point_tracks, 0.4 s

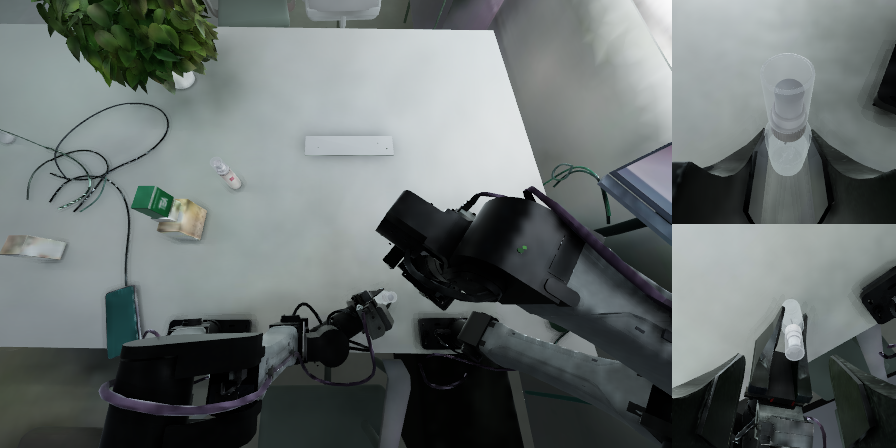R 143 101 423, 13 18 98, 74 63 -21, 70. L 118 181 534, 86 -40 31, 48 84 -26, 31. Camera 611, 0 -31 -95
0: (426.3, 279.9, 0.306)
1: (390.9, 260.1, 0.433)
2: (428.2, 291.5, 0.414)
10: (342.4, 323.6, 0.497)
11: (389.5, 306.9, 0.527)
12: (378.5, 287.8, 0.540)

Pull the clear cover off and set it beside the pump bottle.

0: (406.4, 298.3, 0.320)
1: (381.2, 276.6, 0.445)
2: (410.4, 304.4, 0.428)
10: (340.2, 321.8, 0.504)
11: (382.9, 298.5, 0.539)
12: (378.5, 291.2, 0.544)
